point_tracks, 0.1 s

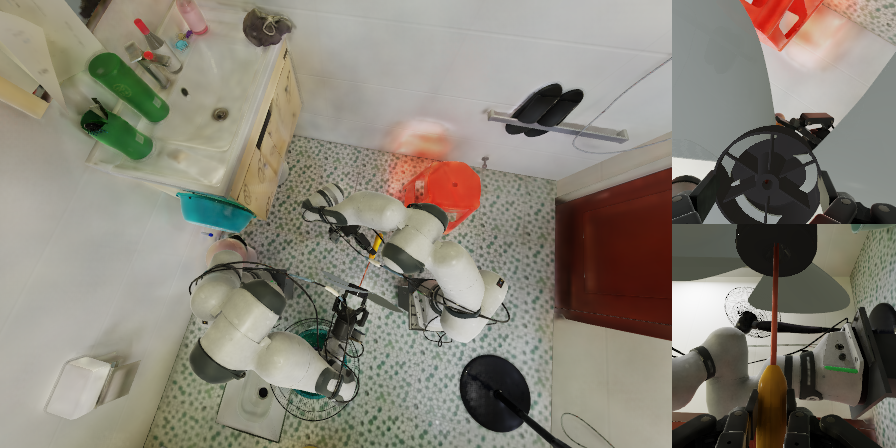R 152 118 905, 66 72 -21, 4 25 97, 26. L 82 274 866, 39 -89 21, -76 -18 63, 83. Camera 1543, -4 -23 -97
0: (353.1, 231.5, 0.930)
1: (373.3, 251.8, 0.883)
2: (371.9, 253.2, 0.927)
10: (344.9, 322.9, 0.840)
11: (346.4, 288.2, 0.898)
12: (367.5, 298.1, 0.833)

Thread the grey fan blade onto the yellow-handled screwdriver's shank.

0: (353.1, 231.5, 0.930)
1: (373.0, 252.1, 0.891)
2: (372.2, 252.9, 0.918)
10: (346.6, 318.8, 0.845)
11: (349.3, 285.1, 0.898)
12: (367.8, 293.6, 0.842)
